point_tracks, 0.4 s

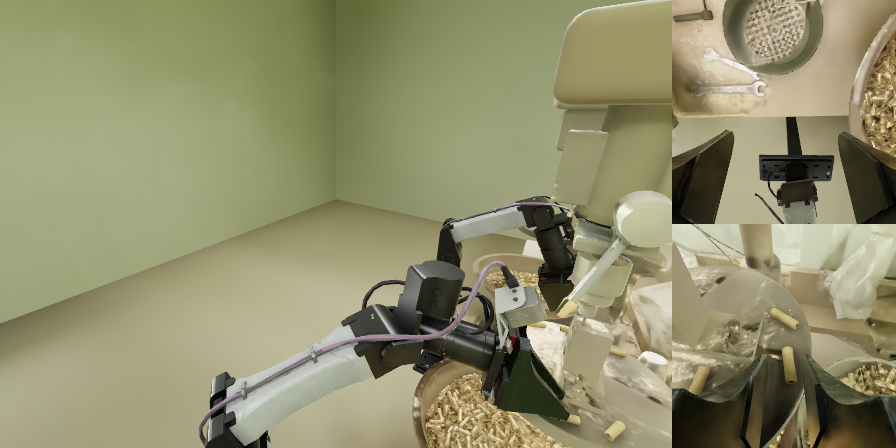R 285 225 400, 90 23 -36, -42 33 -85, 28. L 585 198 822, 38 92 4, -58 28 -76, 87. Camera 799, 0 -93 -36
0: (459.1, 361.5, 0.443)
1: (553.0, 383.1, 0.420)
2: (559.9, 413.1, 0.379)
10: (539.7, 256.8, 0.817)
11: (554.7, 307.9, 0.781)
12: (556.3, 289.4, 0.863)

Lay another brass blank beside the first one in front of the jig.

0: (458.7, 361.0, 0.442)
1: (553.2, 381.6, 0.419)
2: (560.0, 412.4, 0.378)
